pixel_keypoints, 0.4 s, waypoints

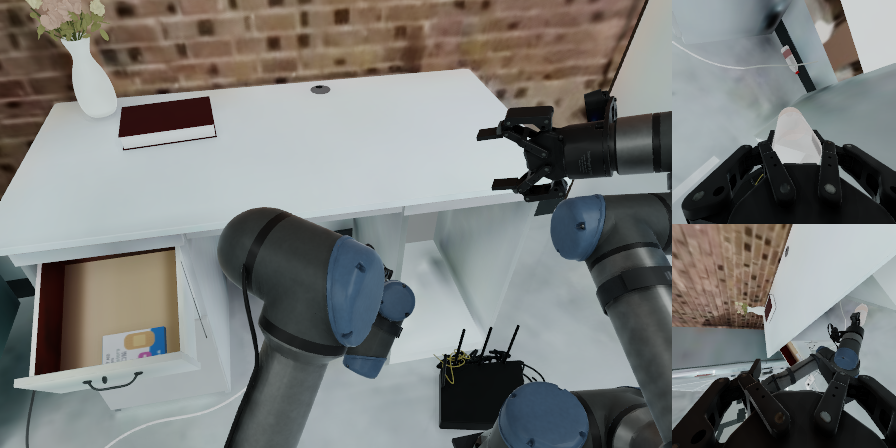R 226 -96 711, -81 2 59, 41 73 55, 88. L 93 182 1193, -7 12 99, 35 -93 14, 60. Camera 603, 0 -75 -66

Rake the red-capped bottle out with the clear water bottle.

R734393500639362500656447500 L515586664501579642498599644
